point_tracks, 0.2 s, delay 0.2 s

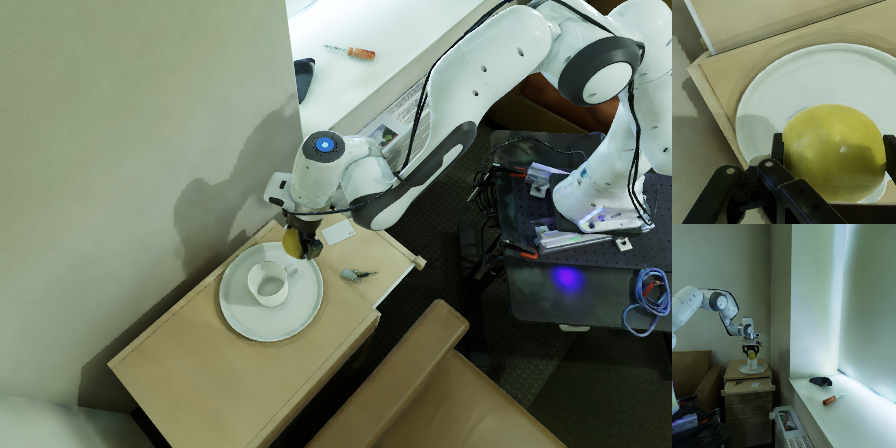R -89 45 1006, -20 51 84, 47 80 -37, 70. Camera 1266, 0 -45 -89
0: (304.8, 216.3, 0.906)
1: (289.4, 227.8, 1.023)
2: (306.5, 259.2, 0.989)

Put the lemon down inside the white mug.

0: (284.6, 232.7, 0.880)
1: (276.0, 250.0, 0.990)
2: (284.4, 268.6, 0.969)
